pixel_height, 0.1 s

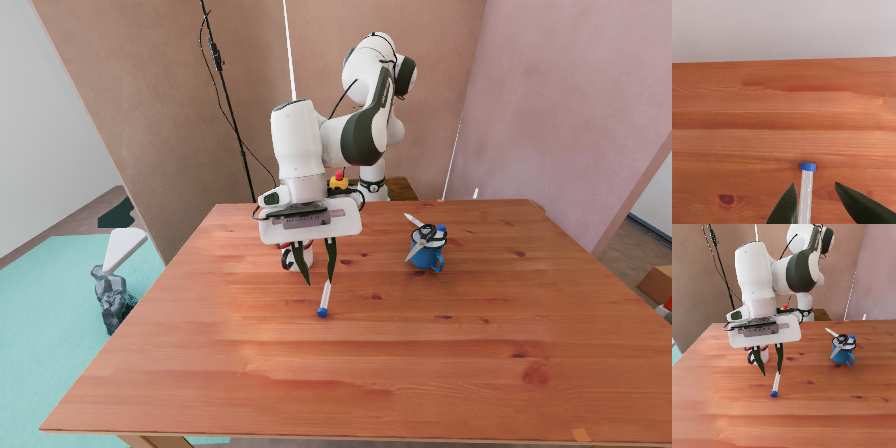R -50 400 392, 9 94 -32, -100 9 -2, 40. Camera 490, -2 55 83, 100 4 0

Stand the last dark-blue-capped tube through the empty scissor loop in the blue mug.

R319283083508506503501
